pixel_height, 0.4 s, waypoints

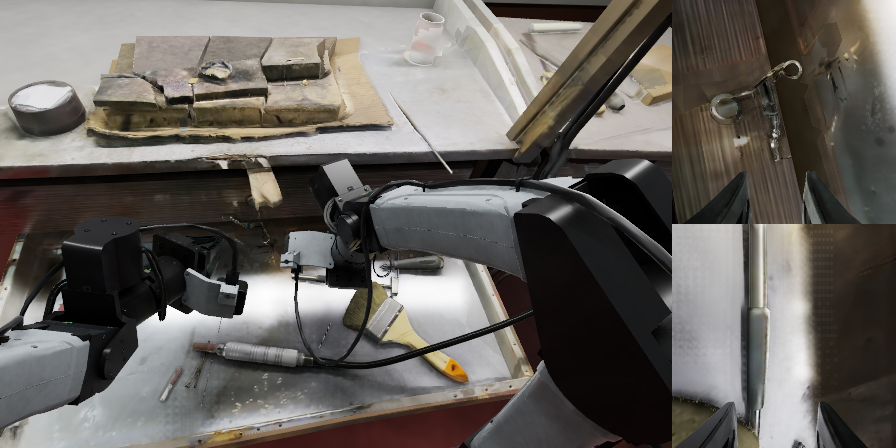R 65 554 305, -4 96 26, -1 -26 96, 40. L -138 489 288, 38 50 78, -15 86 -48, 28. Camera 615, 8 81 58, 100 -10 0

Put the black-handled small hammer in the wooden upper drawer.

R340265063489503507506 L220245132501497499501
